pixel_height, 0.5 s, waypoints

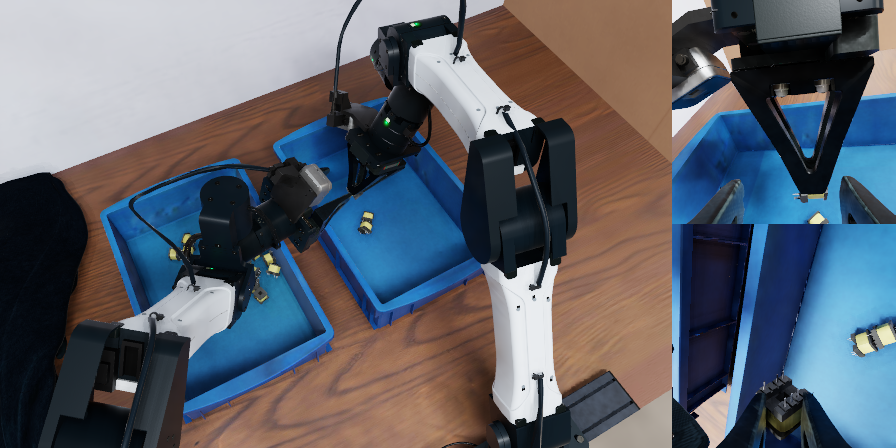R 30 687 500, -42 88 -21, 67 46 59, 14. L -9 664 478, 76 13 64, 61 21 -77, 46. Camera 834, 0 85 53, 100 0 0

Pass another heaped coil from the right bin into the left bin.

R358172172505503505495 L344186152495502497501
